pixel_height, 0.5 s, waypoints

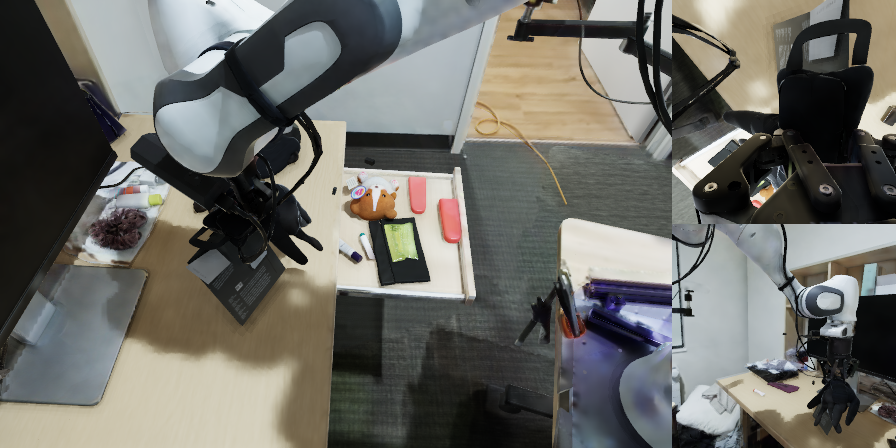R -137 532 445, 1 100 -1, -79 1 61, 37. Camera 723, 0 78 62, 100 0 0

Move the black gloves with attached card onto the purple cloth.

R241226203501412501464
